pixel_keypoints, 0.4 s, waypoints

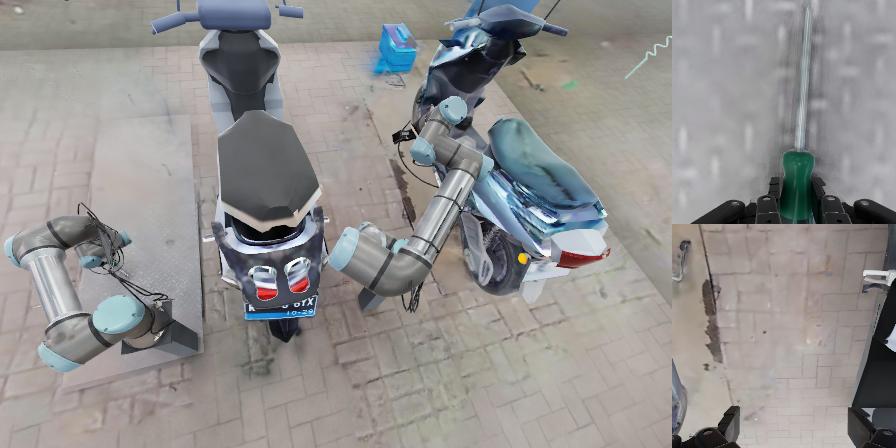R 266 -317 1128, -21 0 98, -97 14 -21, 88. L -1268 211 1665, -12 49 86, -50 72 -48, 28. Camera 1728, 13 -49 -86

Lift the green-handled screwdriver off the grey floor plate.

L265544503271566497284548508
